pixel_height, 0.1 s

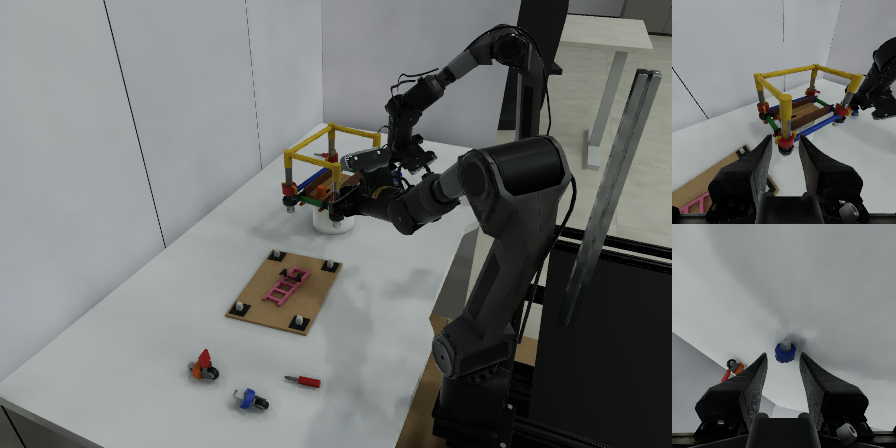R 160 605 1191, 5 89 45, -81 30 -51, 41. L 23 480 844, -45 34 82, 88 0 48, 34. Camera 643, 0 55 84, 100 0 0

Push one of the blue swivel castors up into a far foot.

R396171030498501502501 L348193162500500500501
